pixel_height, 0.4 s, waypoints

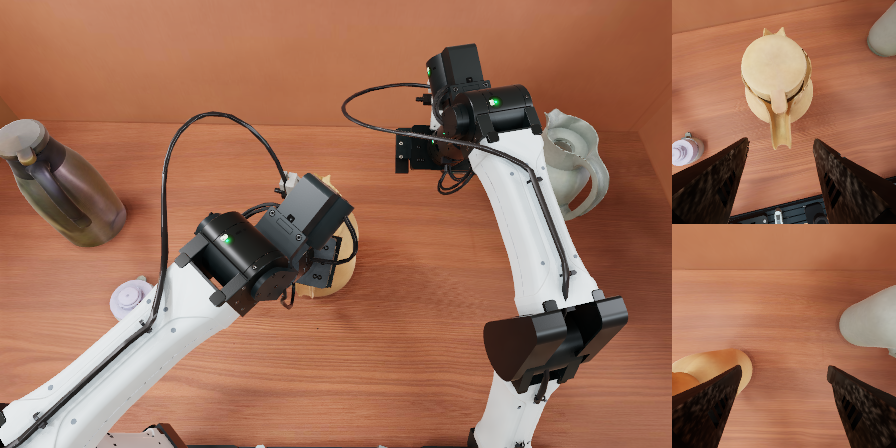R 172 565 447, 1 89 45, 100 0 -1, 93. L -34 566 280, 12 85 52, 97 1 -24, 64. Camera 840, 2 87 50, 100 -2 0

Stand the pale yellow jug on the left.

R527154292509474508501 L304245280500489499499
